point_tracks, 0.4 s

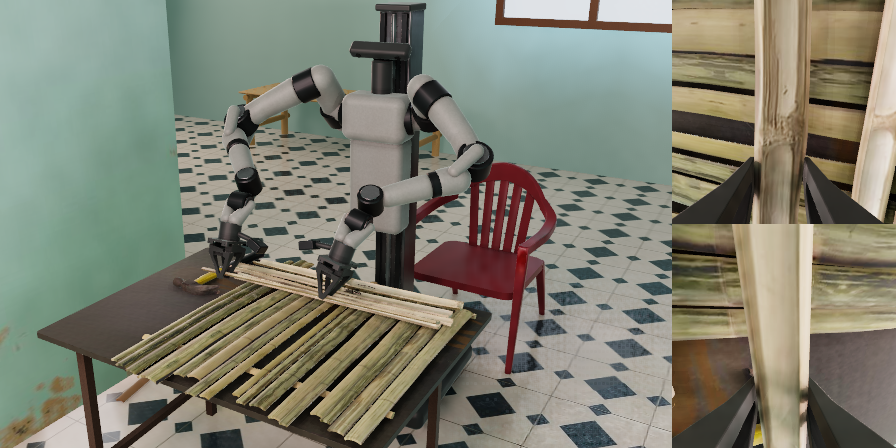R -291 129 1876, -16 99 5, -43 -2 -90, 29. L -25 169 1749, -36 92 16, 44 1 90, 30. Camera 831, 0 -94 -34
0: (230.7, 228.2, 1.870)
1: (229.2, 273.5, 1.898)
2: (218.4, 274.2, 1.854)
10: (343.5, 248.4, 1.729)
11: (330.3, 293.0, 1.771)
12: (321.0, 294.6, 1.727)

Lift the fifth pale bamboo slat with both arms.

0: (236.3, 223.9, 1.892)
1: (226.1, 269.5, 1.883)
2: (217.7, 265.1, 1.847)
10: (348.3, 243.7, 1.751)
11: (325.7, 288.2, 1.745)
12: (322.5, 286.1, 1.728)
